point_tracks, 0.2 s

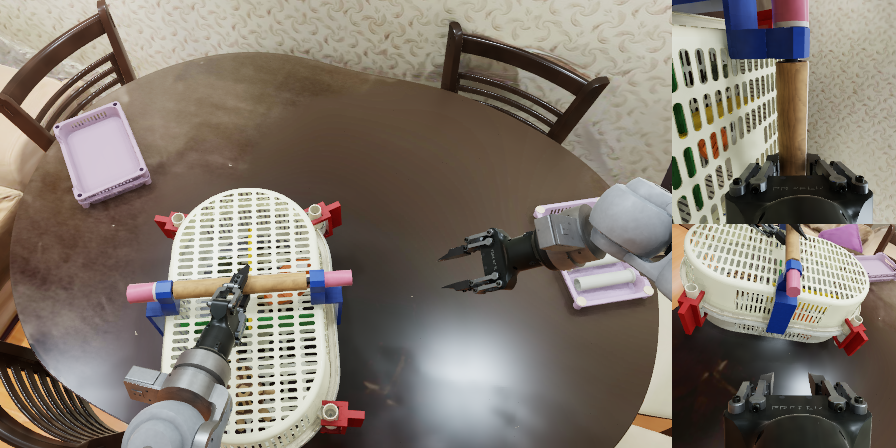R 177 80 852, -65 27 71, -9 -95 29, 42. L -146 86 856, 17 -59 79, -1 -80 -60, 30. Camera 1026, 0 -53 -85
0: (510.8, 256.2, 0.767)
1: (447.9, 292.2, 0.843)
2: (442.2, 254.7, 0.861)
10: (220.8, 332.4, 0.761)
11: (244.4, 265.5, 0.841)
12: (247.9, 288.3, 0.871)

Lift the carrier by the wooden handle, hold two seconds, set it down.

0: (510.6, 256.0, 0.767)
1: (447.8, 292.3, 0.842)
2: (442.1, 254.4, 0.861)
10: (217.8, 326.6, 0.746)
11: (242.7, 263.5, 0.831)
12: (244.3, 272.5, 0.844)
